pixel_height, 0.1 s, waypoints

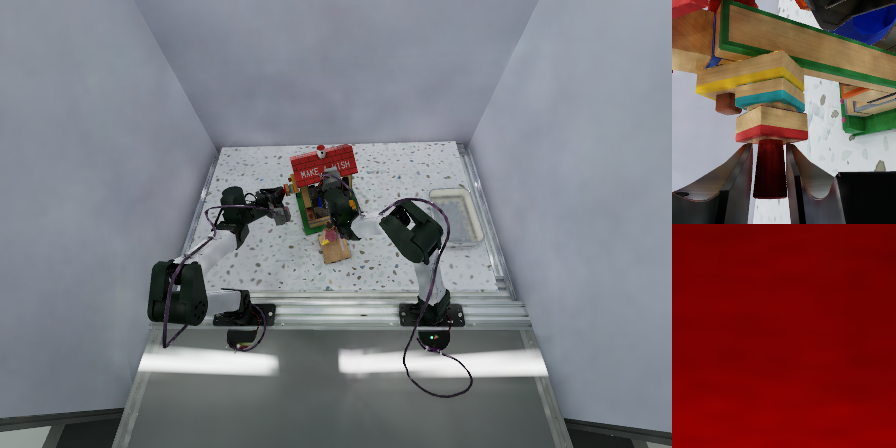R -73 804 634, -26 13 96, 96 -1 26, 85. L -222 745 573, 73 22 64, 13 88 -46, 17. Camera 932, -4 86 51, 100 5 0

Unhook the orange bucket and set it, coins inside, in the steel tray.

R326188130500498500501 L282192189500500500494
